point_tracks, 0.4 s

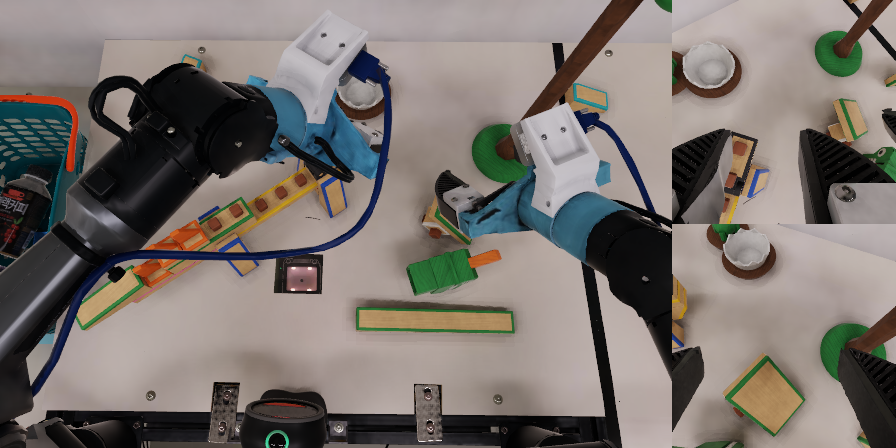R 180 -67 563, -28 -42 86, 92 -37 12, 88. L 18 -110 539, 45 -17 88, 78 56 -30, 43. Camera 690, 0 -28 -96
0: (555.5, 207.3, 0.459)
1: (446.6, 184.2, 0.556)
2: (526.1, 152.1, 0.569)
10: (296.6, 126.1, 0.434)
11: (373.6, 141.5, 0.530)
12: (330.6, 114.4, 0.548)

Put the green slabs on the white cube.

0: (577.4, 254.9, 0.461)
1: (484.3, 203.3, 0.566)
2: (574.1, 200.0, 0.567)
10: (316.9, 172.7, 0.445)
11: (401.9, 159.9, 0.525)
12: (355.2, 145.7, 0.553)
